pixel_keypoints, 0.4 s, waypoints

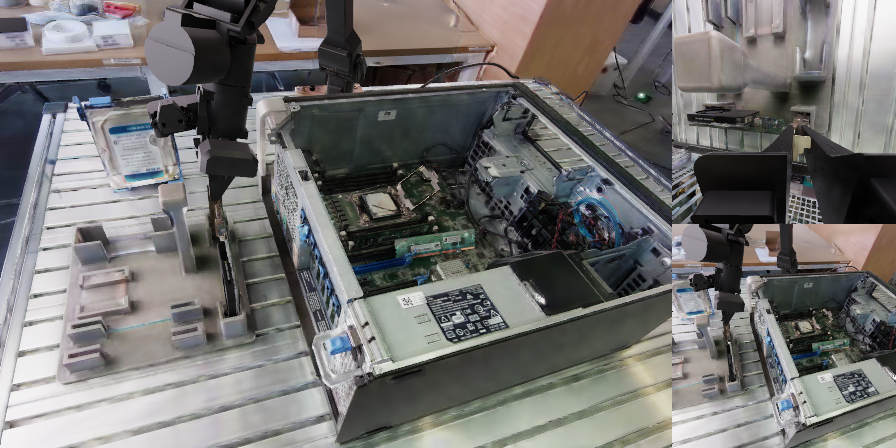R -161 -44 554, -23 87 43, -34 -49 80, 6. Camera 487, 11 -68 -72

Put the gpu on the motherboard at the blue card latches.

R415132263402315258398312258
